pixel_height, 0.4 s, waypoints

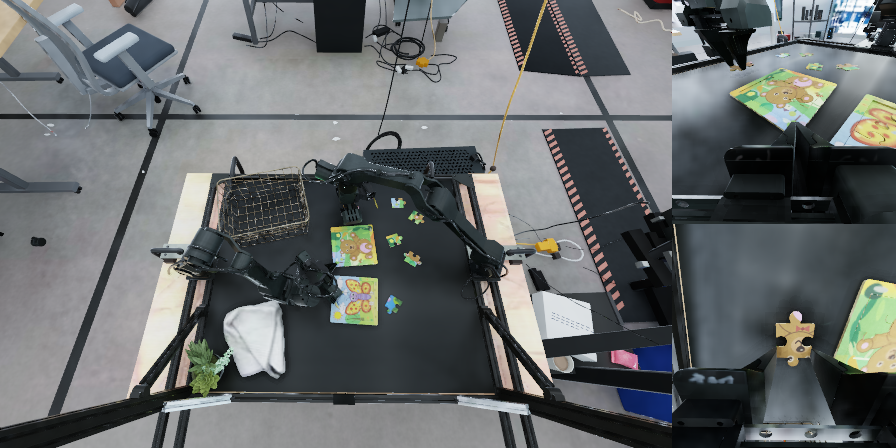R 33 880 467, 0 100 0, 19 0 -98, 39. L -11 897 258, 68 39 62, 67 0 -74, 0. Camera 910, 0 91 42, 100 0 0

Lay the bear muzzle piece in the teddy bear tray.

R348227037499510500497 L334266013500500500500
